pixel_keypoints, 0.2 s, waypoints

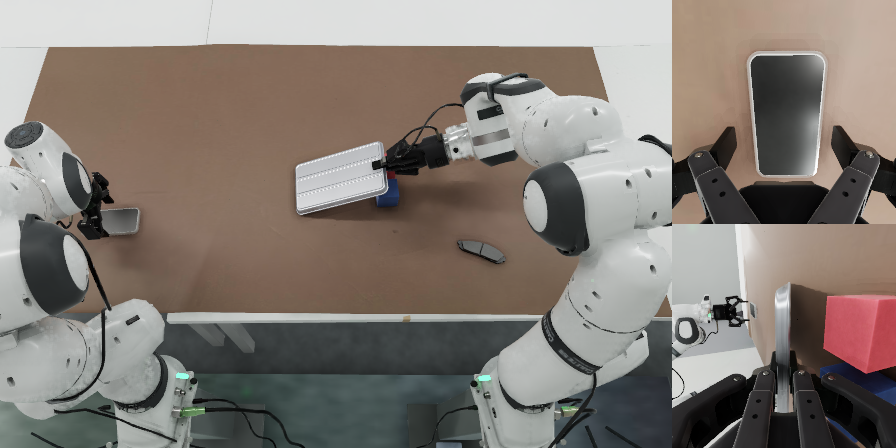R 101 -137 1170, -93 21 30, 36 38 85, 12. L -550 -11 1189, 1 43 90, -7 -90 43, 88. Camera 1092, -1 -43 -90

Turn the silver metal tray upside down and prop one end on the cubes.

R592393494539407493545421502 L252458503278465503272524503
